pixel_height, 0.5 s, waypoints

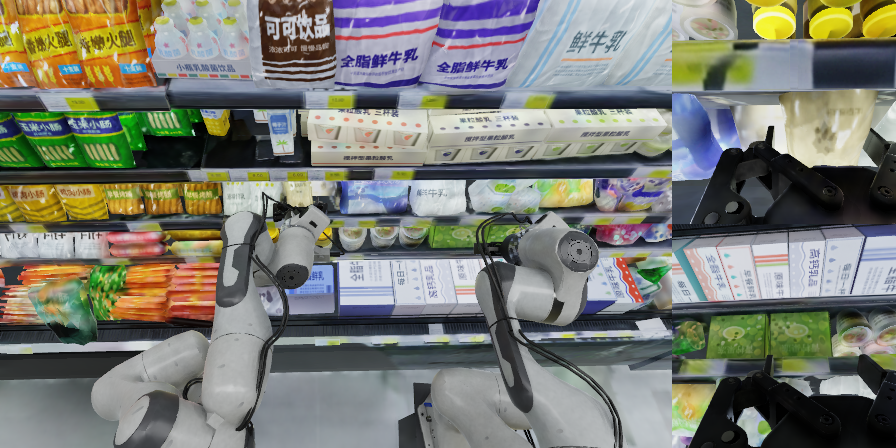R 428 857 456, 4 88 48, -100 2 4, 87. L -85 893 635, -1 43 90, -100 0 -1, 88. Camera 1462, 1 85 52, 100 -2 0

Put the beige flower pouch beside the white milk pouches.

L297217579501497500499
